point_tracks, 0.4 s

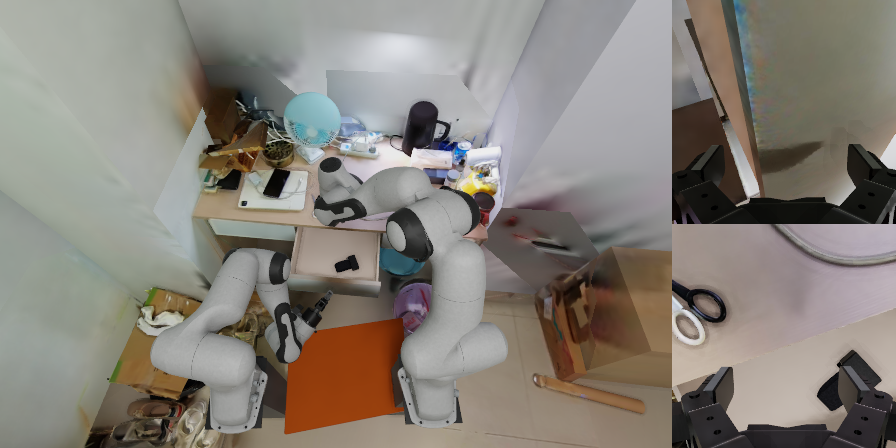R -8 -30 1358, 3 47 88, 90 37 -23, 72. L -18 279 1420, 62 -79 4, -7 -11 -99, 85. Camera 1215, -2 -54 -84
0: (332.9, 200.2, 1.252)
1: (323.6, 212.2, 1.368)
2: (344.4, 220.8, 1.347)
10: (313.6, 314.8, 1.414)
11: (330.5, 292.7, 1.368)
12: (332.7, 290.6, 1.472)

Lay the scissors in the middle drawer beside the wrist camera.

0: (322.2, 186.7, 1.279)
1: (312.2, 203.3, 1.386)
2: (334.4, 204.4, 1.383)
10: (313.6, 314.8, 1.414)
11: (330.5, 292.7, 1.367)
12: (332.6, 290.6, 1.472)
